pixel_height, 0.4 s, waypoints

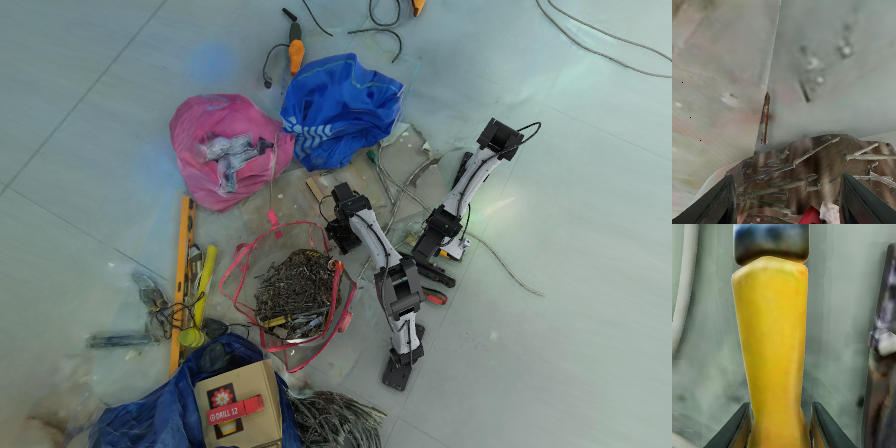R 301 1257 313, 9 99 -4, -42 0 -91, 30. L 4 1211 305, -27 94 -18, 58 1 -81, 54. Camera 1281, 0 96 29, 100 0 0

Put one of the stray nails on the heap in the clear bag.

R432245013501500494470 L338246062496502500499
